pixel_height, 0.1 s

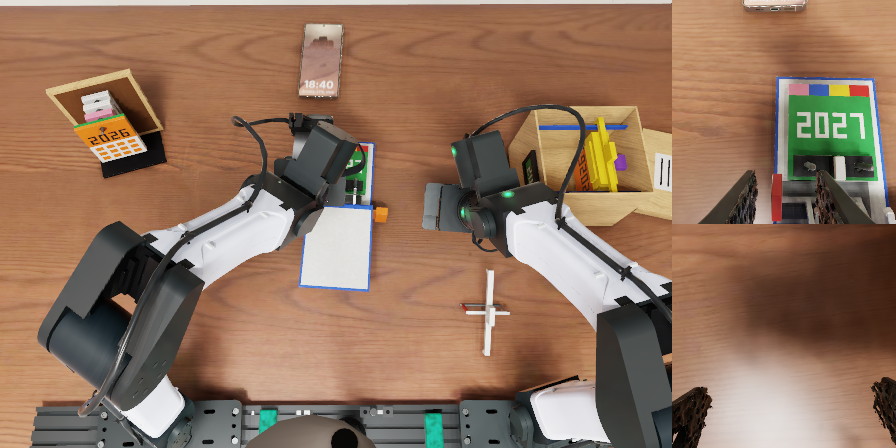R 199 818 319, 1 92 39, 100 2 -7, 93. L -33 796 374, 6 79 62, 100 -2 -7, 30. Camera 883, 0 94 34, 100 0 0

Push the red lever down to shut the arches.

R463208066500500500499 L312179068496500503501
